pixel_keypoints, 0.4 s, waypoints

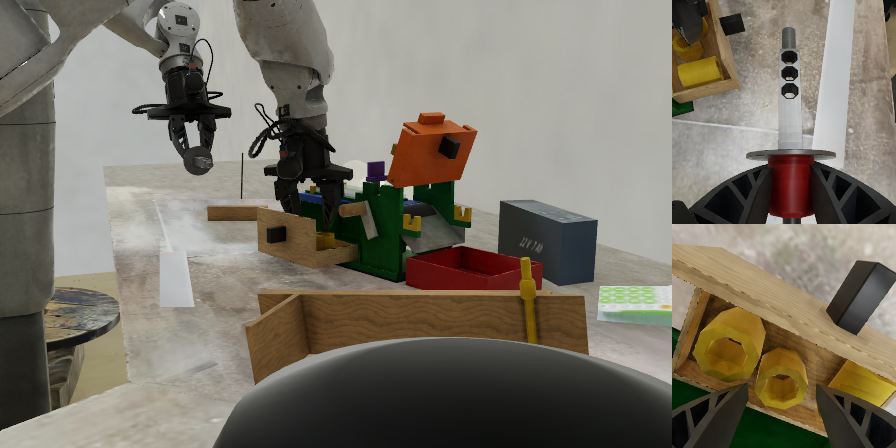R -36 -6 1179, 7 94 34, -92 -7 39, 43. L -247 -116 1274, 21 93 -30, -92 8 -39, 26. Camera 294, 0 -98 -19

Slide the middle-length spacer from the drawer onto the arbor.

R467387458495499452472490469 L352314500353403502370402498
